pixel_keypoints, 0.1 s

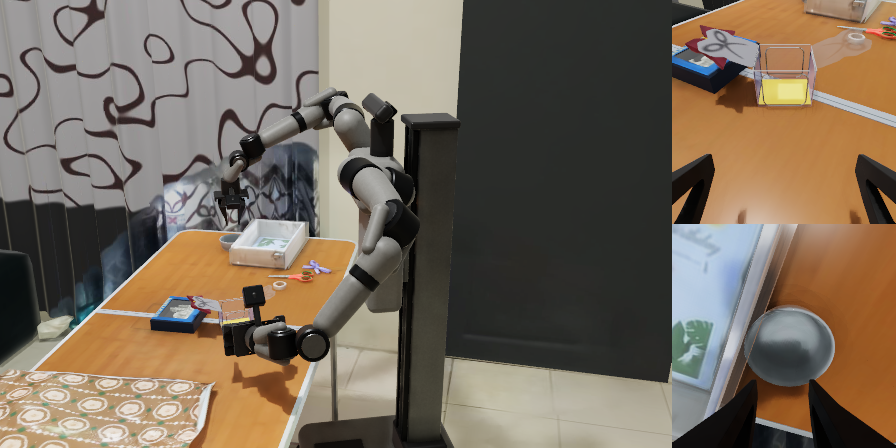R -315 -8 2201, 1 94 34, -98 8 -19, 32. L -189 235 1583, -30 -2 95, 95 -11 30, 88. Base. Camera 838, 0 -94 -34

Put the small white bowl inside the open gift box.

R395446502404501501390502502 L426673500440653501388665499 B500500500
